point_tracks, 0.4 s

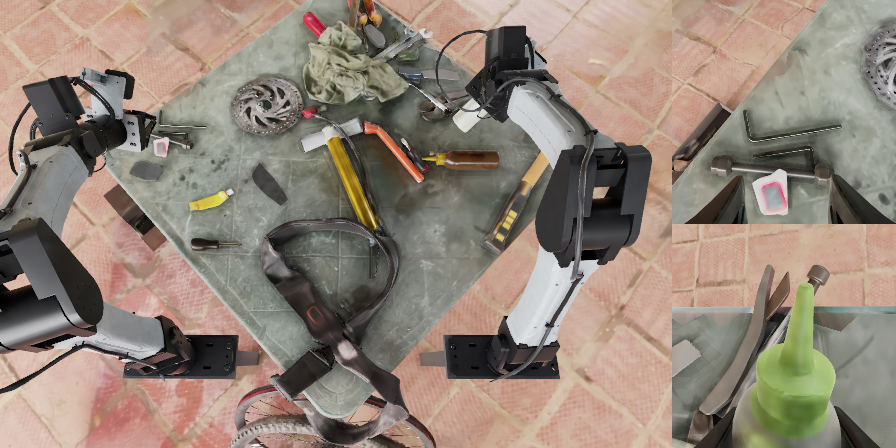R 329 -275 861, 26 -27 93, 73 68 -1, 42. L -381 -205 791, 14 -46 87, 98 18 -7, 43. Camera 828, 0 -32 -95
0: (497.7, 92.5, 0.750)
1: (480.9, 84.3, 0.862)
2: (502.4, 104.2, 0.861)
10: (99.8, 135.5, 0.686)
11: (155.4, 121.3, 0.789)
12: (124.8, 116.1, 0.794)

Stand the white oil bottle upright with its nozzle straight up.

0: (488.3, 112.3, 0.758)
1: (498.2, 85.4, 0.836)
2: (507.0, 89.8, 0.833)
10: (100.5, 136.0, 0.689)
11: (156.0, 121.8, 0.791)
12: (125.1, 116.5, 0.796)
